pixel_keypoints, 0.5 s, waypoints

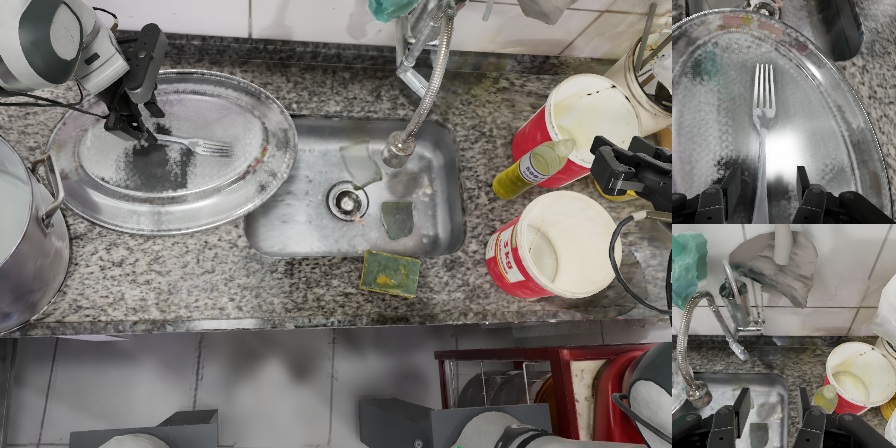R 320 -87 588, -14 -53 84, 99 0 17, 45. L -315 -169 896, 22 42 88, -11 91 -41, 50. Camera 1084, 16 -25 -96

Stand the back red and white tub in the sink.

R854463500757385501804387500 L276275411315375422325325422
